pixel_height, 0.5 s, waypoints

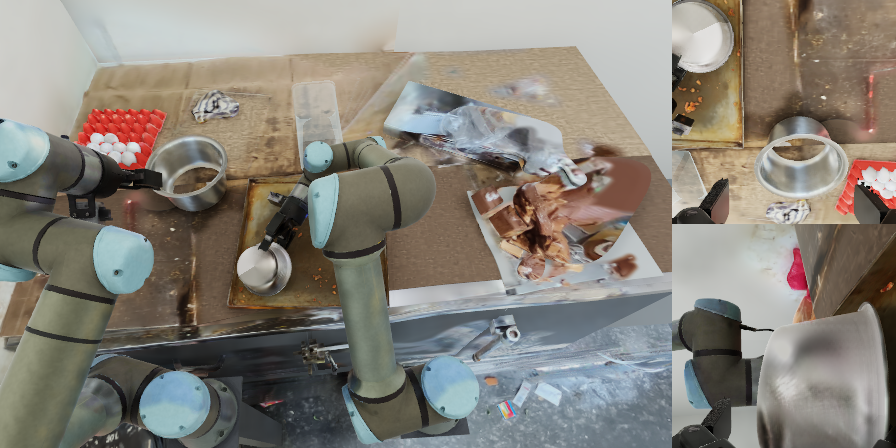R -196 955 476, -50 21 -84, 11 98 18, 88. L -403 619 461, -2 88 48, -100 0 -5, 87. Camera 1051, -1 86 51, 100 1 0

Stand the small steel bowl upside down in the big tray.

R273254069515500490499
